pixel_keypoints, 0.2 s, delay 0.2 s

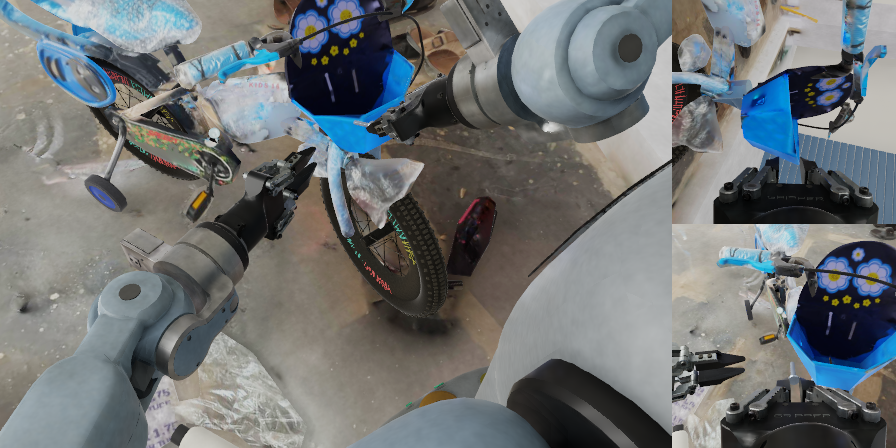R 48 -122 670, -47 1 88, 71 -59 38, 11. L -33 -82 688, 49 -60 63, -2 -73 -68, 23. Camera 1166, 0 -54 -84

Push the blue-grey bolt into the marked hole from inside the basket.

R582287540524315541536305533 L402445466463348472462397477
